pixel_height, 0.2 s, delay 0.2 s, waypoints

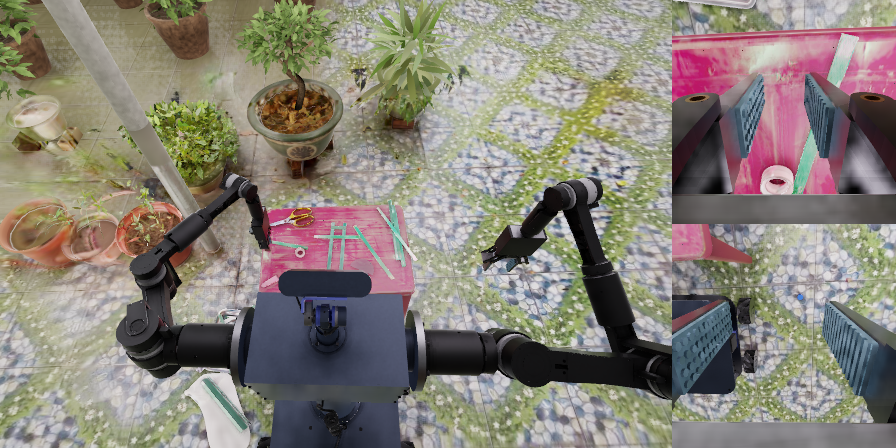R 467 994 485, -3 100 1, 100 3 -3, 62. L -305 1259 723, -1 100 -1, 0 1 100, 28. Camera 1317, -2 84 55, 100 2 0

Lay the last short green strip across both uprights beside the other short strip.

R497267323500500500502 L270236061500520500501
